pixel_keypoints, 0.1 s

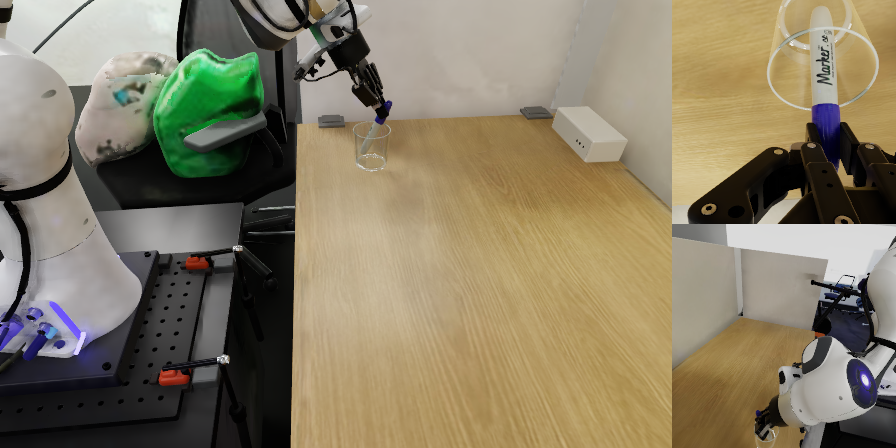R 98 -238 903, 53 74 43, 23 -61 76, 20. Camera 523, -2 -77 -64

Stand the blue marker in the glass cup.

R517262505545341516546335499
